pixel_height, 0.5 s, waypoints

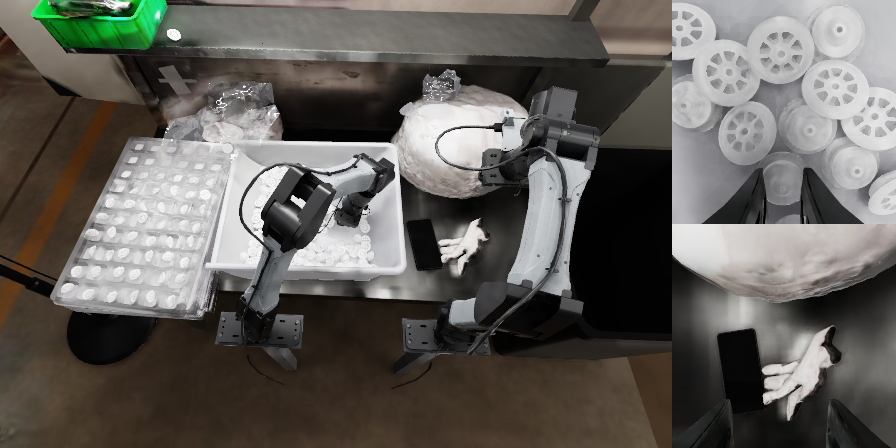R 333 595 442, 1 90 44, 100 1 -4, 46. L 18 873 489, -30 95 7, 29 2 96, 20. Camera 901, 0 88 48, 100 0 0

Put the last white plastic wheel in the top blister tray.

R493175306500499500499 L342218035502500499496
